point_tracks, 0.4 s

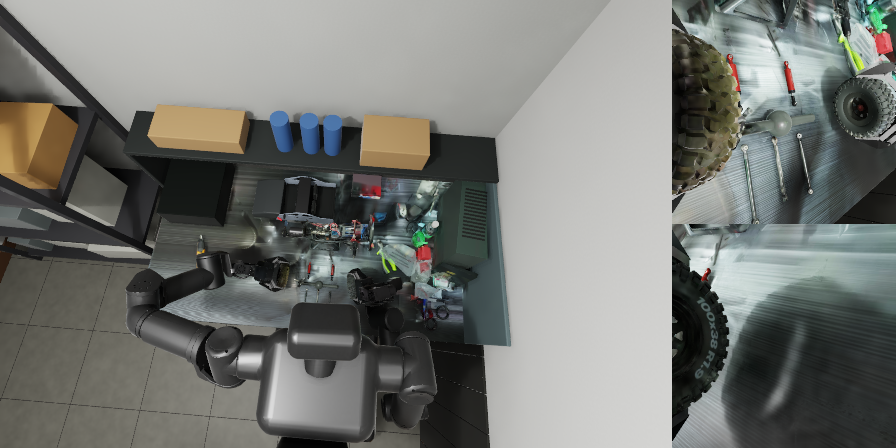R 65 244 1294, -45 4 89, 14 99 3, 95. L -202 206 1296, 74 24 63, -19 97 -14, 93. Camera 1357, 2 -32 -95
0: (368.4, 289.4, 1.186)
1: (350.3, 270.9, 1.292)
2: (354.4, 299.2, 1.296)
10: (259.0, 271.1, 1.221)
11: (282.8, 289.4, 1.288)
12: (288.7, 261.5, 1.304)

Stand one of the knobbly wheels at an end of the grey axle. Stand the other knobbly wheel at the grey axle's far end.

0: (367.2, 285.8, 1.197)
1: (349.0, 276.0, 1.304)
2: (348.6, 294.8, 1.290)
10: (259.6, 273.2, 1.244)
11: (287.1, 287.4, 1.288)
12: (290.0, 269.4, 1.308)
